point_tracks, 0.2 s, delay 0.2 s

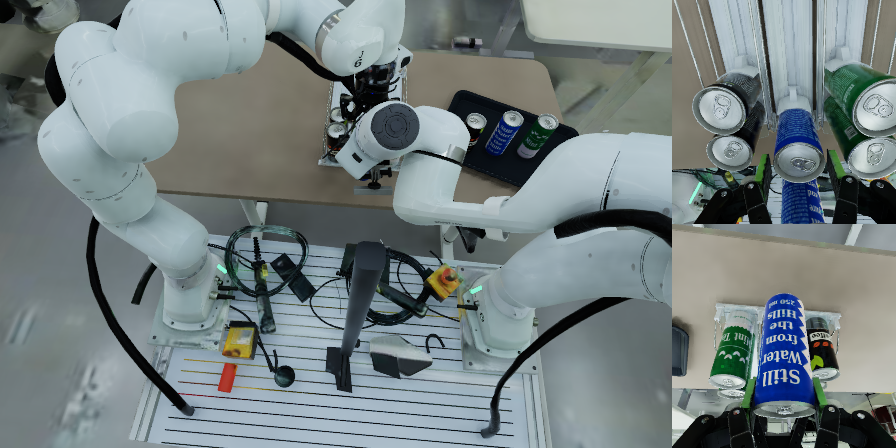R 72 -192 899, -2 -14 99, -100 3 -2, 54. L 77 -242 964, -2 50 87, 100 9 -2, 61. Camera 907, 1 -43 -90
0: (372.6, 138.8, 0.780)
1: (382.0, 142.5, 0.899)
2: (350.9, 143.3, 0.898)
10: (371.2, 90.4, 0.860)
11: (382.3, 129.8, 0.963)
12: (350.3, 127.1, 0.965)

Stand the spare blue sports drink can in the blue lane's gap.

0: (372.5, 138.8, 0.780)
1: (373.5, 142.8, 0.899)
2: (359.5, 143.1, 0.898)
10: (370.7, 96.5, 0.876)
11: (382.0, 134.4, 0.979)
12: (350.3, 131.9, 0.981)
